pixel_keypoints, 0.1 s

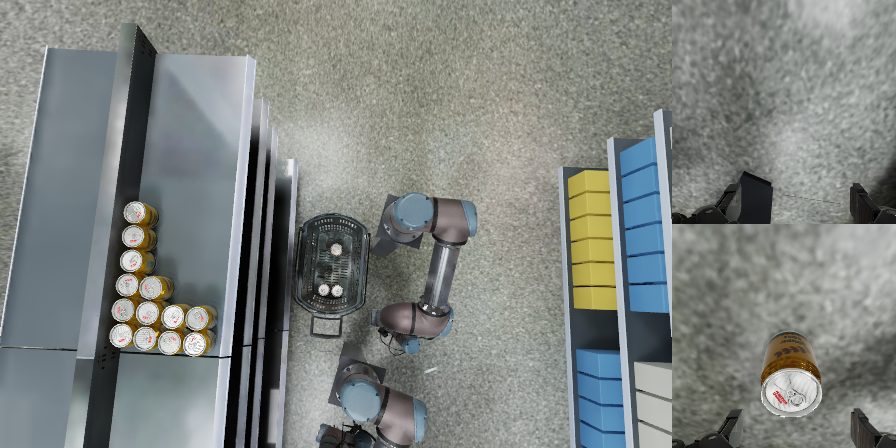R 267 488 2297, -23 -19 96, -83 55 -9, 87. L 38 930 2093, -10 -26 96, -97 22 -4, 88. Camera 1300, 0 -16 -99

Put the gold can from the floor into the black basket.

R560657501561632501542652501 L511825500
